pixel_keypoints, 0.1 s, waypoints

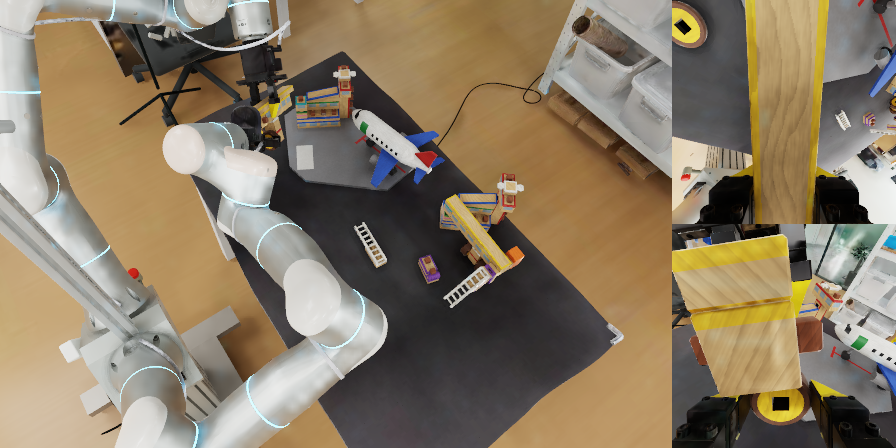R -175 -217 1380, 34 -20 92, 94 9 -33, 52. L -180 -285 1373, 14 95 28, 92 -2 -38, 31. Camera 1260, 0 -50 -87

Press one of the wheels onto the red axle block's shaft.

R412381500429376495440376504 L423266500435336504428337495
